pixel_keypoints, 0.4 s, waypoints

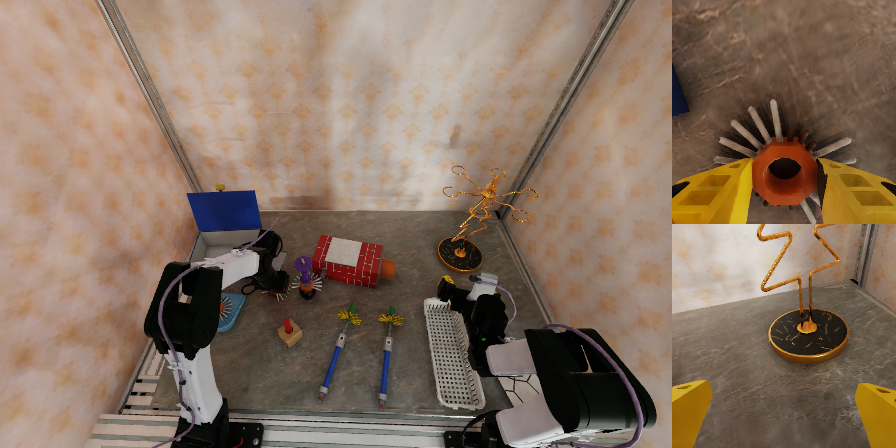R 365 170 819, 16 -52 84, 97 22 -5, 93. L -192 198 921, 6 47 88, 98 12 -13, 39. Camera 823, -1 -69 -72

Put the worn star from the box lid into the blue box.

R638639500608582500648596500 L392538361416562381399561377
